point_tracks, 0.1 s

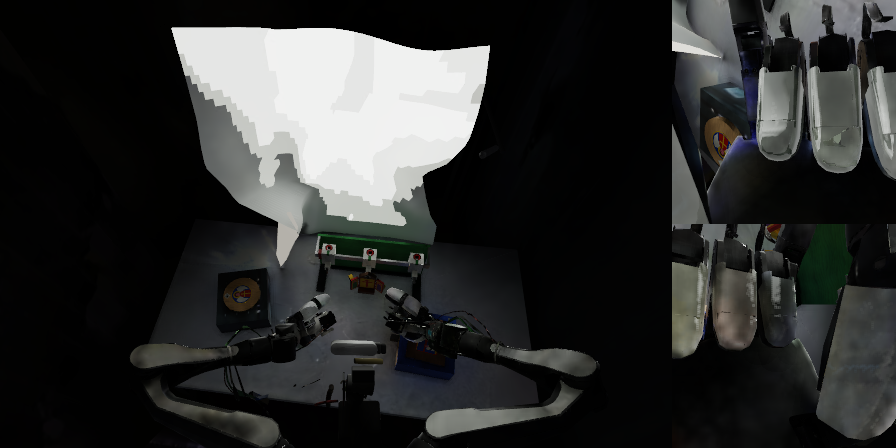R 154 201 1168, -30 -87 40, 8 -44 -89, 23, tips 44 97 69, 47 48 75, 26 76 7, 41 75 -7, 54 72 -21. L -33 220 1170, 22 -85 47, -17 44 88, 36, tips 45 -101 68, 44 -39 71, 25 -71 7, 30 -78 -17, 50 -69 -22. Camera 1288, -2 -56 -83
0: (405.6, 335.8, 1.120)
1: (388.6, 296.8, 1.187)
2: (391.6, 292.4, 1.148)
3: (0.044, 0.097, 0.069)
4: (0.047, 0.048, 0.075)
5: (0.026, 0.076, 0.007)
6: (0.041, 0.075, -0.007)
7: (0.054, 0.072, -0.021)
10: (313.9, 343.1, 1.113)
11: (322.9, 304.0, 1.194)
12: (325.7, 298.5, 1.145)
13: (0.045, -0.101, 0.068)
14: (0.044, -0.039, 0.071)
15: (0.025, -0.071, 0.007)
16: (0.030, -0.078, -0.017)
17: (0.050, -0.069, -0.022)

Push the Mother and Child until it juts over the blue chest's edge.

0: (416.9, 331.5, 1.122)
1: (397.3, 292.7, 1.186)
2: (401.1, 288.5, 1.139)
3: (0.044, 0.097, 0.068)
4: (0.047, 0.048, 0.074)
6: (0.041, 0.075, -0.008)
10: (317.1, 344.5, 1.115)
11: (328.3, 305.9, 1.198)
12: (333.0, 300.8, 1.140)
13: (0.045, -0.102, 0.068)
14: (0.044, -0.038, 0.072)
16: (0.030, -0.078, -0.018)
